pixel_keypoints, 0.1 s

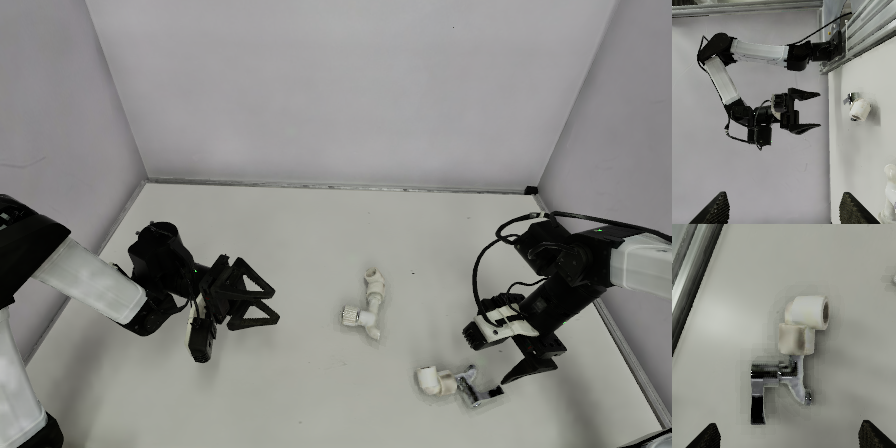R 246 205 636, -46 72 52, -33 -68 65, 80. L -101 124 604, 94 25 -25, 0 71 71, 64. Camera 682, 2 -75 -66

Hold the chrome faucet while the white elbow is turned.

R717631488685753477643664490 L364590500435647502429598497
